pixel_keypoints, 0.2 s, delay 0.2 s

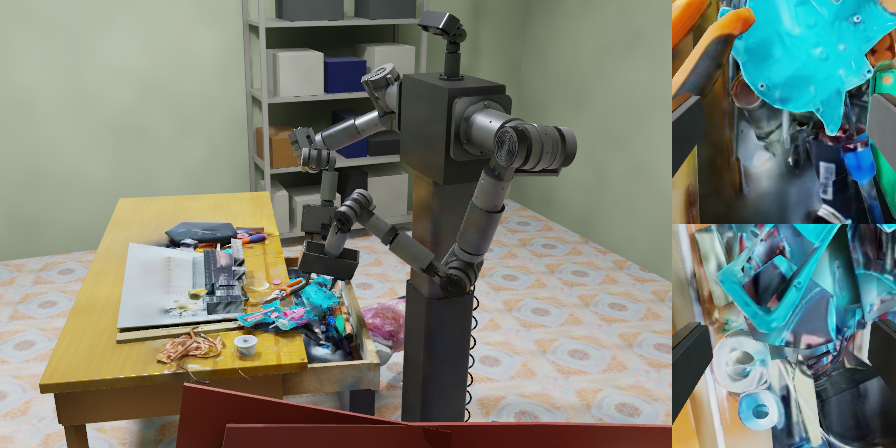R -43 99 2156, -10 99 12, -99 -9 -9, 61. L -47 169 1949, -24 62 75, 97 20 14, 62. Camera 855, 0 -94 -34

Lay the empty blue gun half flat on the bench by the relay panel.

R491500503500558502474555502 L493563503496603502470596503
